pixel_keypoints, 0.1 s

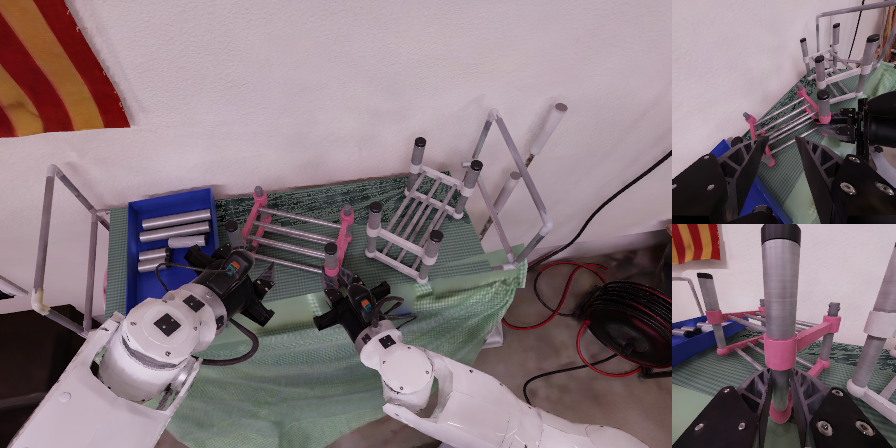R -12 96 834, -48 -61 64, 87 -41 26, 16. L -120 60 688, 32 -31 89, 75 66 -4, 41. Camera 813, 0 -50 -87

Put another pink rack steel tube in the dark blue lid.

R548623519501570511508561508 L419632522477577496447548503
